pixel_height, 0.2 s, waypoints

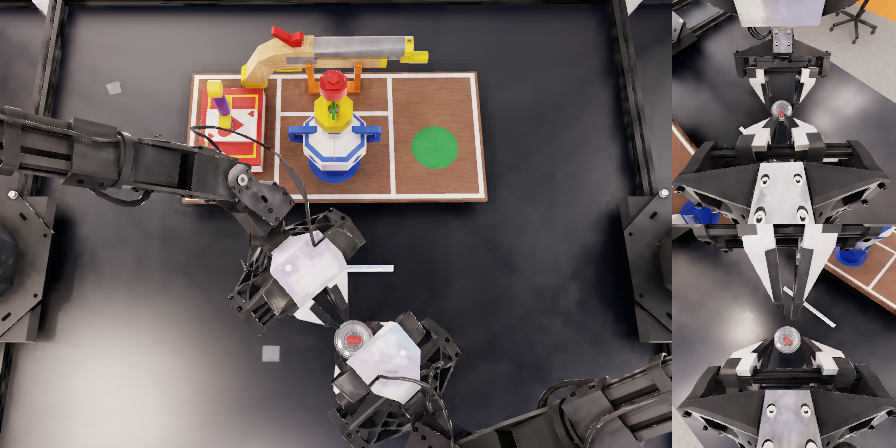R 21 655 36, -48 70 53, 74 0 67, 46. L -3 616 64, 48 69 -54, -74 -1 -67, 8. Camera 693, -1 96 27, 100 1 0

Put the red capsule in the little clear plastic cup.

R356345041499500501496 L343325069500501500497
